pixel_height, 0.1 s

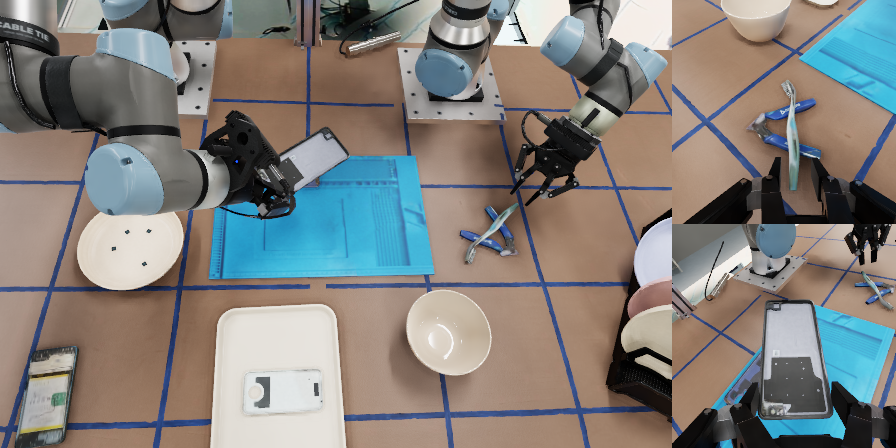R -60 611 417, 47 71 52, 61 17 -78, 74. L 440 745 486, -43 80 -41, -69 0 72, 33. Camera 814, 6 88 48, 100 -7 0

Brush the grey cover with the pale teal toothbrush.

R279184213480491492460 L522196069500500500501
